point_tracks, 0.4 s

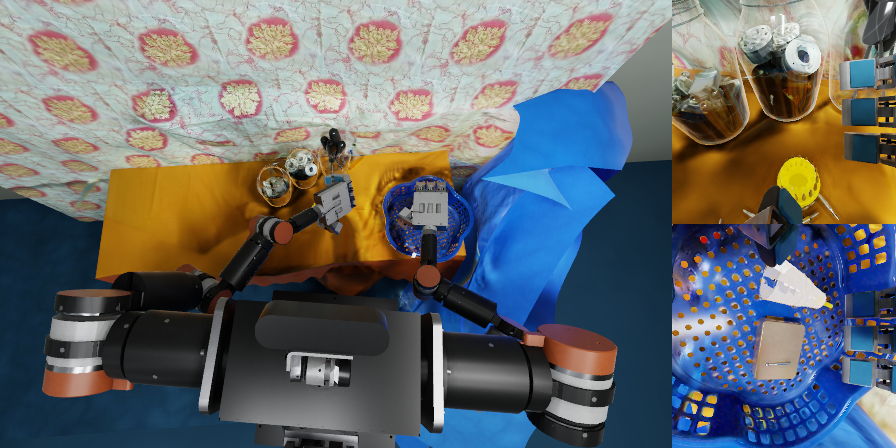R 274 -34 1216, 15 36 92, -64 74 -19, 66, tips -99 -56 142, -118 -138 144, -90 -153 141, -62 -169 138. L -46 -70 1249, -63 -19 75, 54 -81 24, 55, tips -102 59 139, -109 131 141, -80 144 139, -50 154 133. Camera 1238, 0 -31 -95
0: (418.8, 198.8, 1.105)
1: (424.0, 204.7, 1.224)
2: (408.8, 223.3, 1.208)
3: (-0.099, -0.056, 0.142)
4: (-0.118, -0.138, 0.144)
5: (-0.090, -0.153, 0.141)
6: (-0.062, -0.169, 0.138)
10: (345.0, 209.4, 1.158)
11: (328.6, 195.4, 1.258)
12: (316.8, 212.5, 1.240)
13: (-0.102, 0.059, 0.139)
14: (-0.109, 0.131, 0.141)
15: (-0.080, 0.144, 0.139)
16: (-0.050, 0.154, 0.133)

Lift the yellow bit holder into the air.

0: (418.8, 198.8, 1.105)
1: (424.4, 204.3, 1.224)
2: (408.4, 223.7, 1.207)
5: (-0.090, -0.155, 0.141)
6: (-0.063, -0.170, 0.138)
10: (341.3, 210.8, 1.181)
11: (325.6, 197.0, 1.281)
12: (313.8, 214.0, 1.262)
13: (-0.102, 0.060, 0.139)
14: (-0.109, 0.130, 0.141)
15: (-0.080, 0.143, 0.138)
